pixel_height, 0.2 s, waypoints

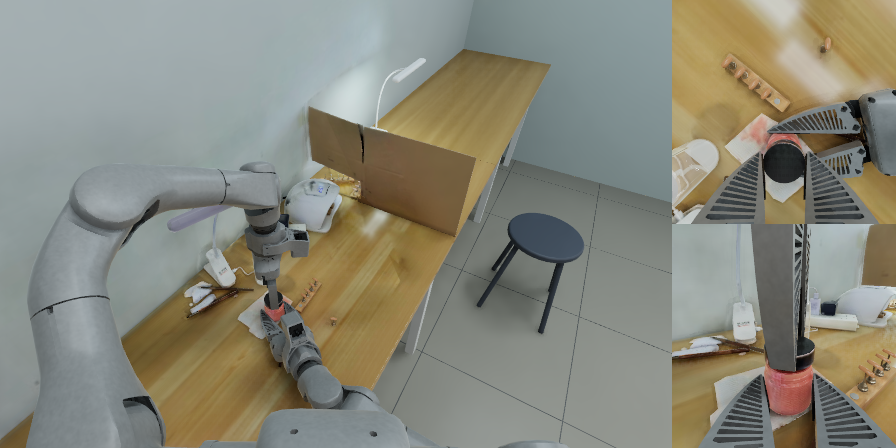R -147 861 661, -43 28 86, 90 0 44, 53. L -145 803 660, -1 100 0, 20 1 -98, 47. Camera 878, 1 64 76, 100 -2 0

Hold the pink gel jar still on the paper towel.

R275311017500500500486 L274297073500500500489
